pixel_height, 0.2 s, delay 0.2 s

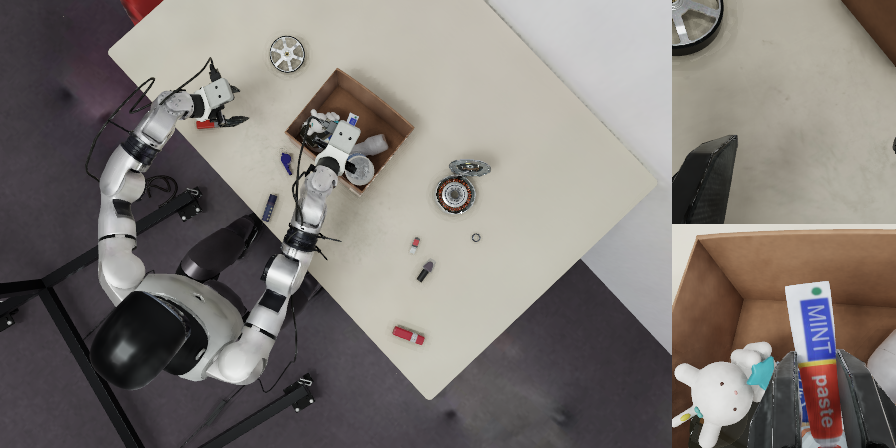R 21 1035 245, 35 52 78, 88 10 -46, 17. L -217 1076 318, 69 69 22, 30 -1 -95, 63. Camera 1186, 0 100 5, 100 0 0

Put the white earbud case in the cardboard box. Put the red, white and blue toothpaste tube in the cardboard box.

R346137125496507499483 L221110087498508505499
